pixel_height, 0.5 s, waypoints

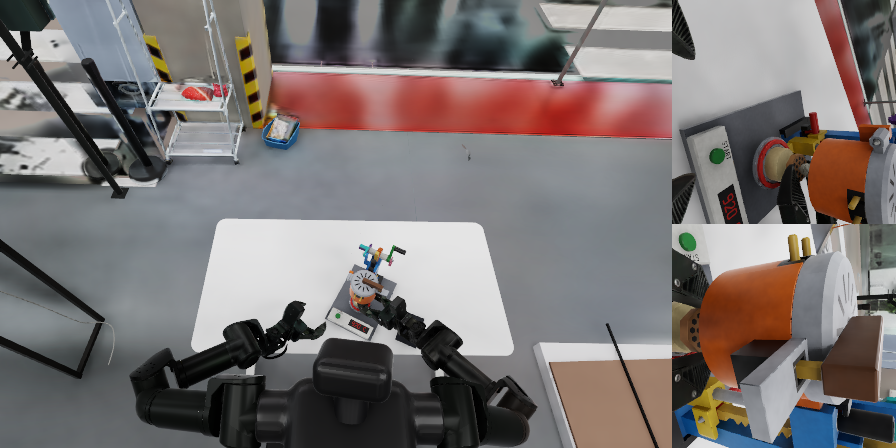R 126 1310 563, -67 34 66, 70 -1 71, 40. L -37 1316 504, 56 57 60, 73 0 -68, 96. Camera 1399, 2 83 56, 100 -2 0

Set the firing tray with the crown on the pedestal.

R361297086500500500460 L318312082500500500500
